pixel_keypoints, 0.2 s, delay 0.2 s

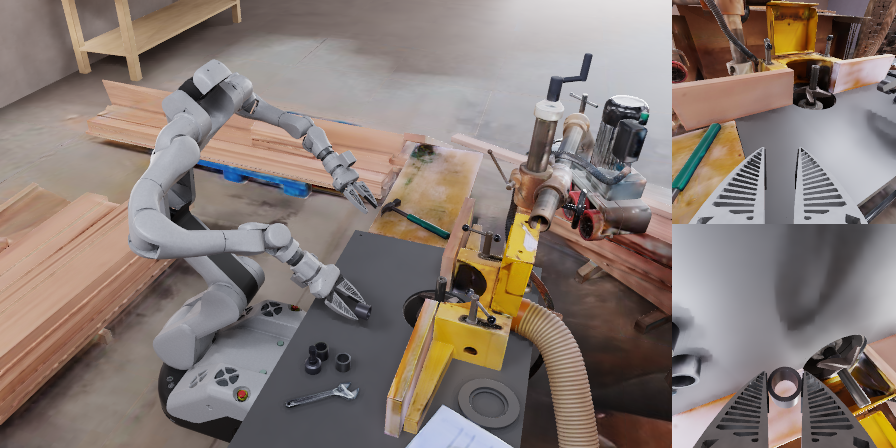R 61 252 1747, 71 63 30, 43 -74 52, 45. L 119 -61 2120, 60 76 -23, -72 39 -57, 41. Camera 1288, 0 -83 -56

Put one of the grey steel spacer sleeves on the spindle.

R490583497517624506521617489 L513438500526481499540469501
